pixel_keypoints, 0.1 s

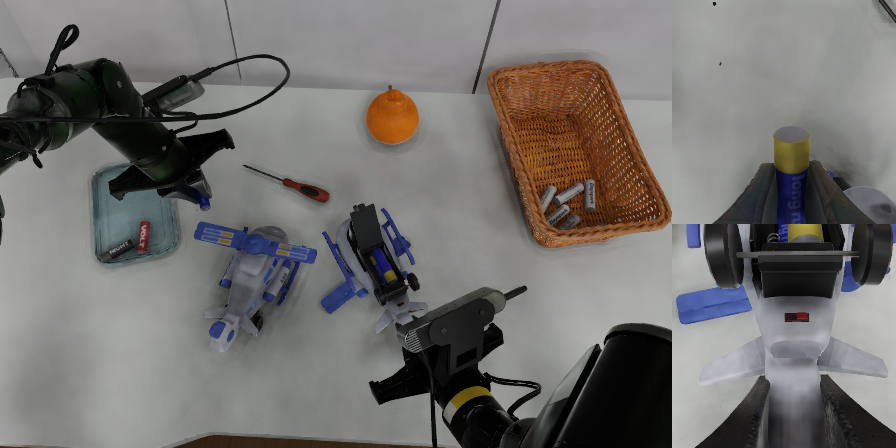R 91 130 728, -35 -39 85, 90 -37 21, 16. L -184 -45 784, 28 41 87, 91 -40 -11, 13. Camera 761, 0 -48 -88

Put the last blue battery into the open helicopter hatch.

R624745499566662504580652499 L358370420416440431396454430
